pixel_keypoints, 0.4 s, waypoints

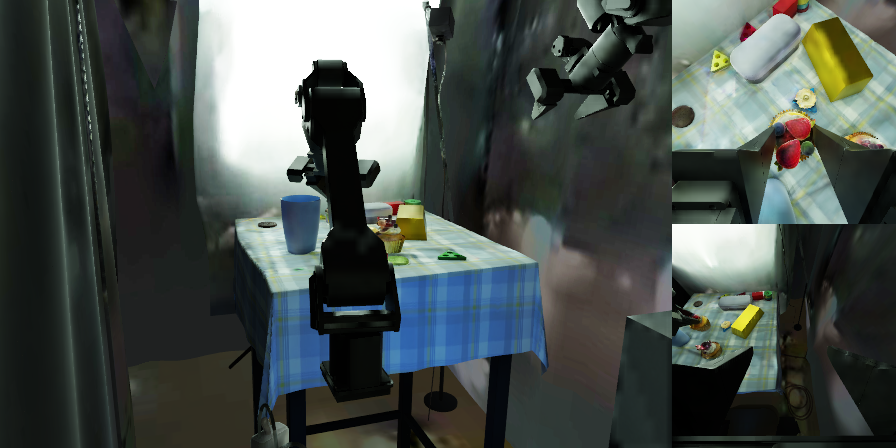R 404 -199 991, -21 48 85, 96 -5 26, 86. L 10 -52 1129, 25 73 64, 88 10 -47, 37. Camera 308, 0 -97 -24

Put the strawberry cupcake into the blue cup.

R762265500696336500745337500 L486324439494401463484400441
